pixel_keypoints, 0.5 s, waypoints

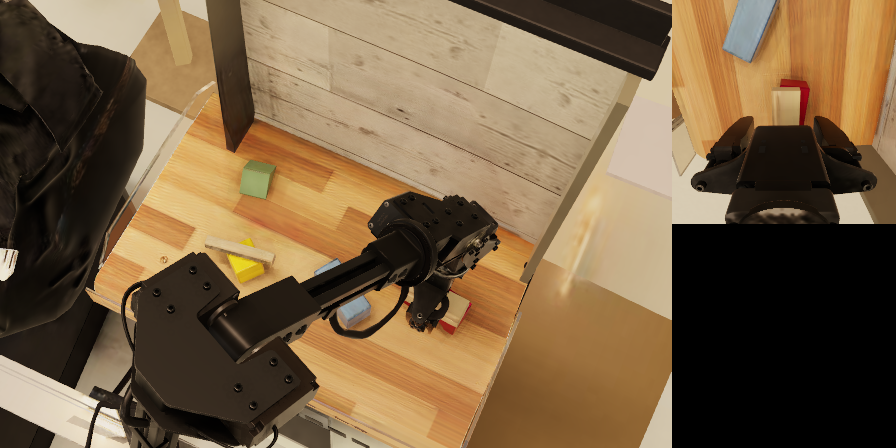R 94 63 860, 0 38 92, 49 -80 33, 51. Camera 886, 0 -38 -92

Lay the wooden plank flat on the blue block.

R614533516582654513617553515
